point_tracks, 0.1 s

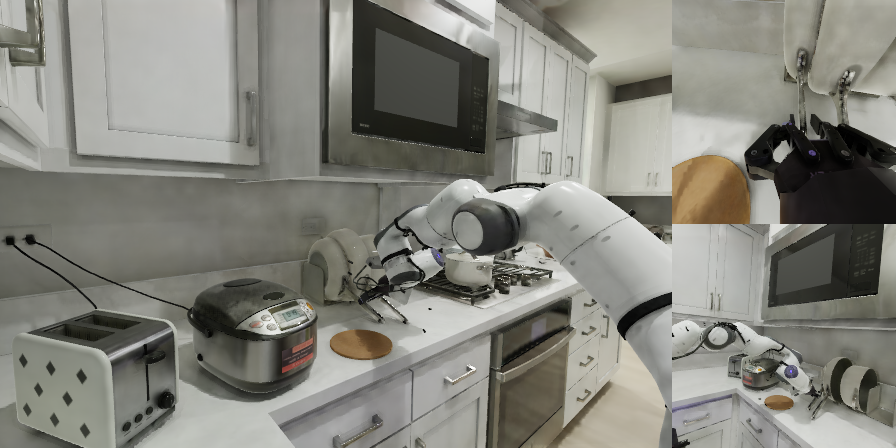R 103 275 1180, -58 52 62, 70 -6 71, 33. Camera 440, 1 -100 -9
0: (387.1, 286.8, 1.105)
1: (359.8, 301.7, 1.161)
2: (369.1, 298.4, 1.199)

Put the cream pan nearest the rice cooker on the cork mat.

0: (383.1, 288.4, 1.120)
1: (356.4, 303.2, 1.177)
2: (365.9, 300.0, 1.214)
